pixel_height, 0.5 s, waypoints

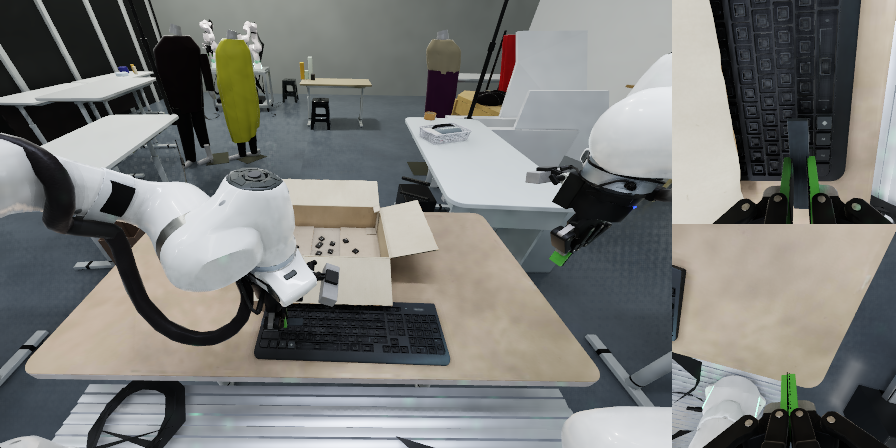R 452 361 366, 0 100 0, 94 0 34, 0. L -109 500 313, 0 100 4, 0 4 -100, 14. Camera 574, 1 61 79, 100 -2 0

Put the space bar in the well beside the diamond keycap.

R559258214500500500501 L310330071502502500486
